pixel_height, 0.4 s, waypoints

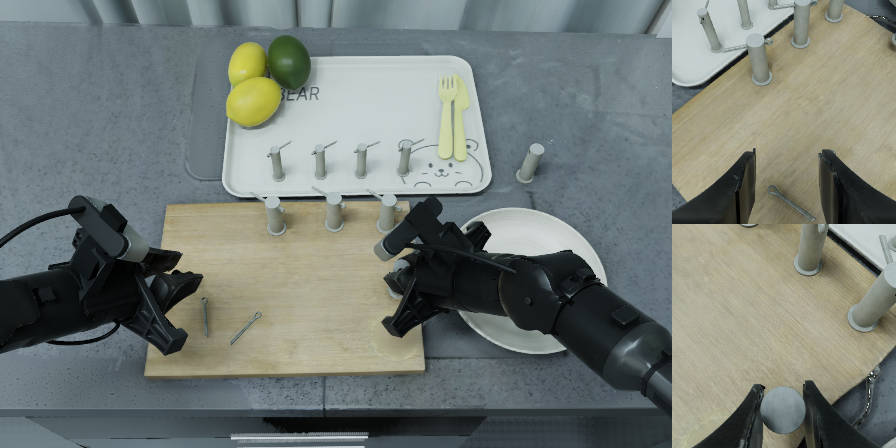R 71 632 307, -47 77 43, 65 -2 76, 19. L -163 565 277, 53 66 52, 70 0 -71, 29. Camera 705, 0 86 51, 100 1 0

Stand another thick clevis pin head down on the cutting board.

R399276068499501501481 L181273140500500500501
